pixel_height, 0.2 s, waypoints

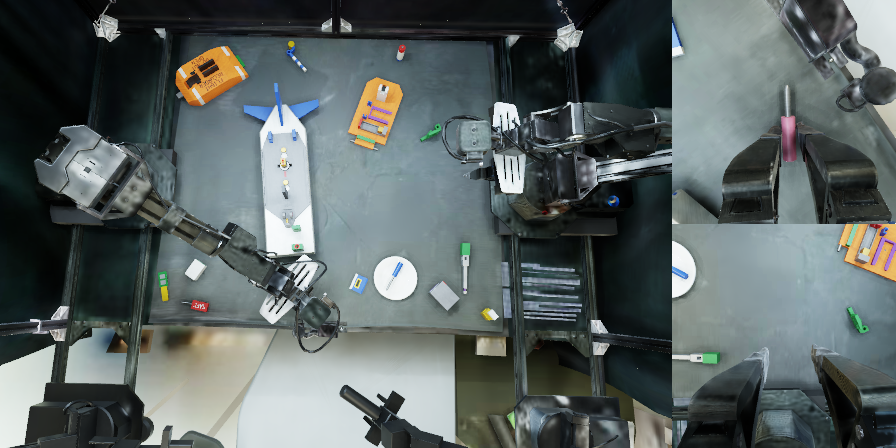R 247 731 246, -40 92 3, -1 -4 100, 33. L -72 946 2, 30 93 -23, -61 -1 -79, 10. Camera 963, 0 98 18, 100 0 0

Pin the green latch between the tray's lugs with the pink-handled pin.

R450152199513491477495 L296290063499497498490
